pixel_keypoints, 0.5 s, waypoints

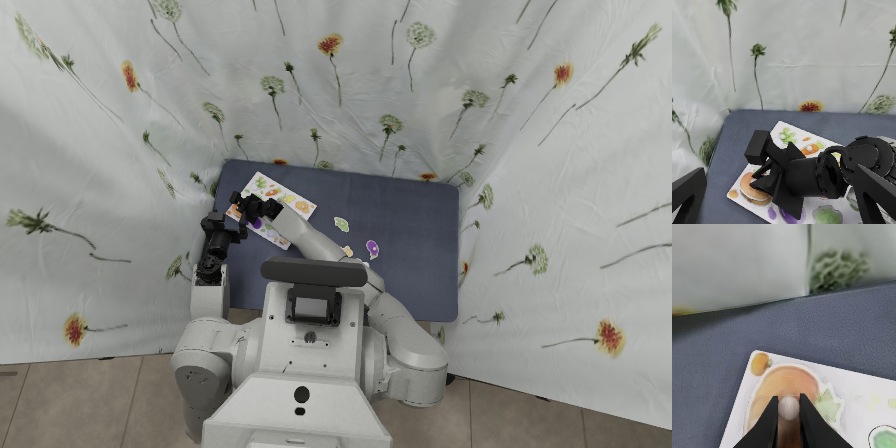R -384 -62 1416, -77 -6 64, 32 -90 30, 13. L -343 -32 1154, 8 -77 63, 100 9 -1, 89. Camera 1371, 2 -32 -95

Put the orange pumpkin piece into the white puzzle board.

R424480507404482509407475506 L385529496411488497378482497
